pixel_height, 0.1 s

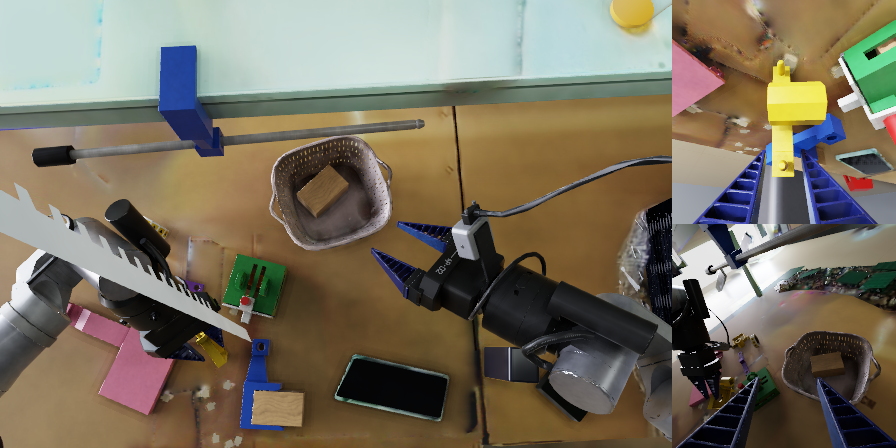R 74 672 145, -77 33 54, 63 35 69, 59. L -209 851 -3, 27 89 -37, 80 0 60, 36. Camera 924, 0 97 24, 100 0 0

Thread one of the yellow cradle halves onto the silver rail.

R391239252500500500501 L213352062500500500499
